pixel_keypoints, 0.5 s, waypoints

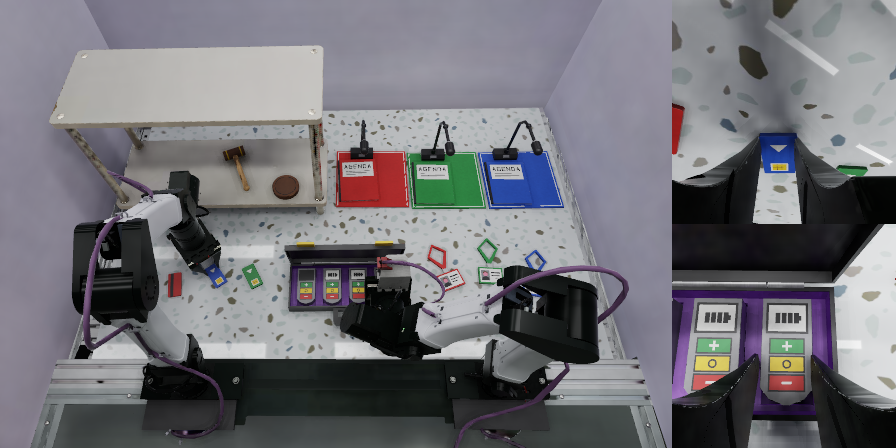R 107 143 991, 0 -54 84, 100 -2 -1, 40. L -292 98 1046, -2 44 90, 80 -53 28, 29. Camera 964, -2 -49 -87

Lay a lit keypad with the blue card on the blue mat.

R552649454540588459549587460 L361518462378549462370557469
